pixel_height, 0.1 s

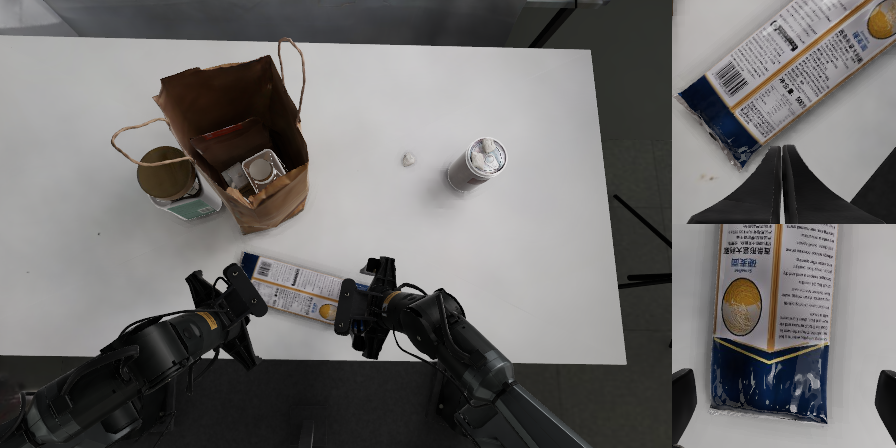R 60 672 -27, -30 95 6, 20 0 98, 99. L -136 619 -35, 22 96 16, 60 0 -80, 0. Camera 747, 2 99 17, 100 -2 0

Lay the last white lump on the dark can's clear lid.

R362302080500500499501 L244309138501499498500
